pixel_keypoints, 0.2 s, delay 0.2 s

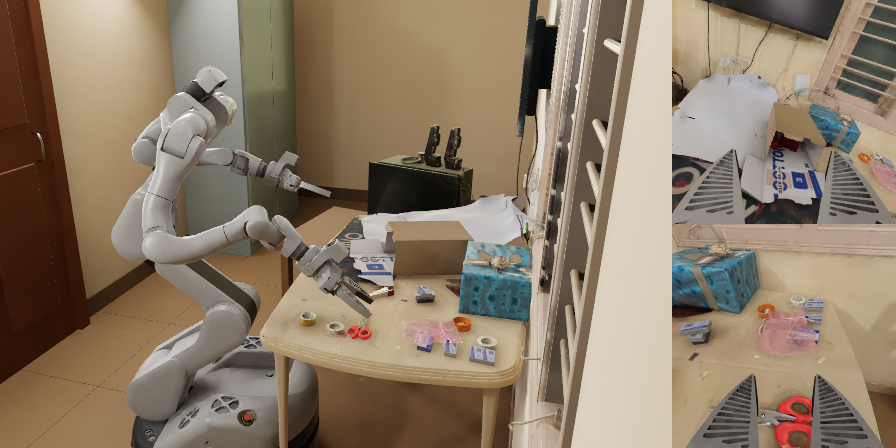R 90 235 1722, 76 63 13, -12 34 -93, 74. L -28 -110 2191, 94 34 0, -1 4 -100, 119. Camera 894, 0 -94 -34

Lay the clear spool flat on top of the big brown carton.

R464596504499621505494647501 L462438500492455503493455498
